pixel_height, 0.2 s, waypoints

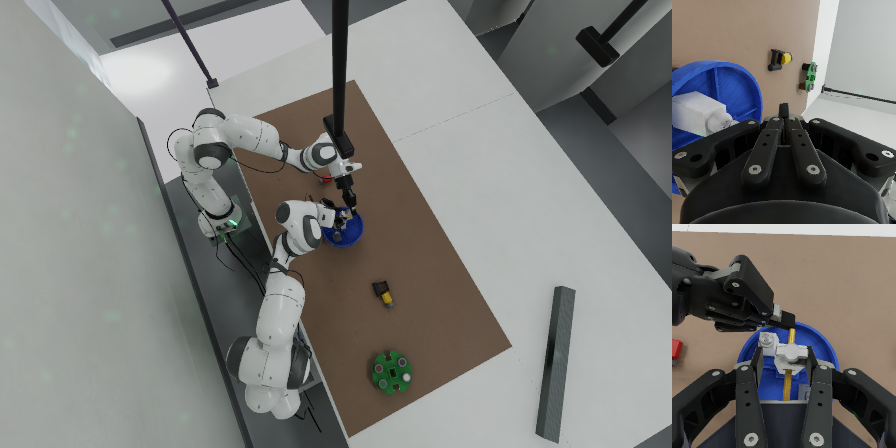R 24 1203 429, 57 78 27, 44 -1 -90, 45. L 77 1246 452, 31 45 -84, 23 -89 -39, 0. Camera 1453, 0 95 31, 100 0 0

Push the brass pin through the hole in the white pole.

R338216270499500500499 L352207219501500500499
